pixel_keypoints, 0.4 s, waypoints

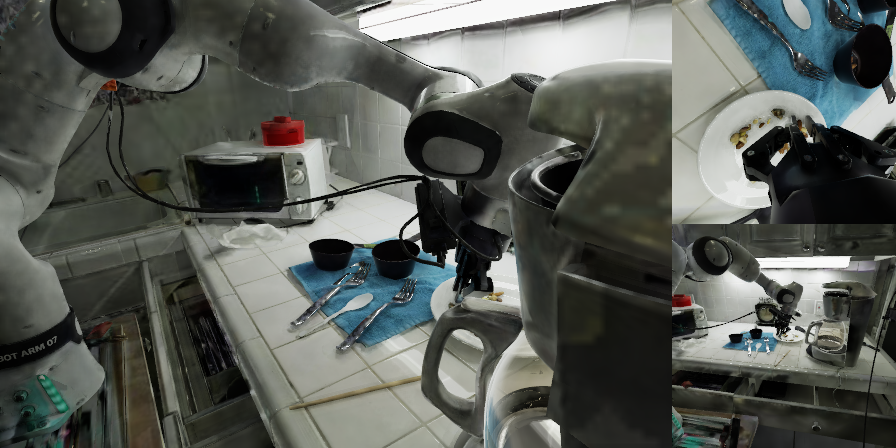R 208 111 645, -5 77 64, 8 -64 77, 22. Camera 374, -7 -93 -36

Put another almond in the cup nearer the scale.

R645523503627610516625596490
